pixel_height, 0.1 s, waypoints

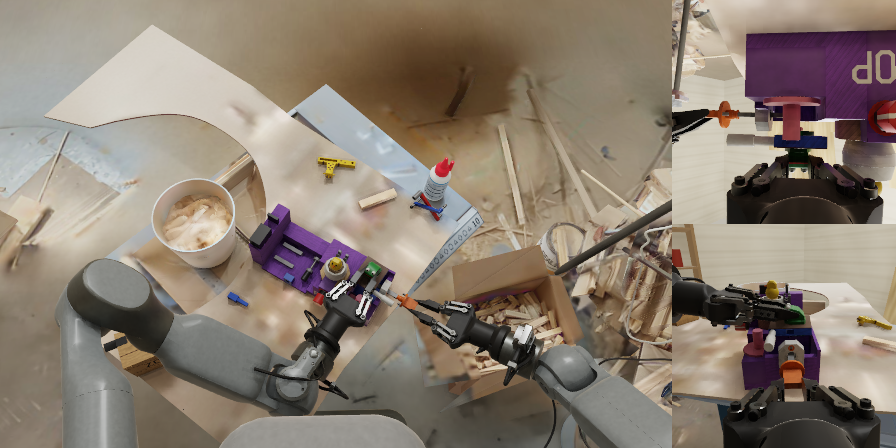R 170 1062 334, -82 32 48, 51 0 86, 21. L 80 1011 392, 54 15 83, -84 -2 55, 22. Camera 1113, 1 90 44, 100 -1 0

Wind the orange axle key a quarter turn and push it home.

R418308051500499499479 L372271102500500500478
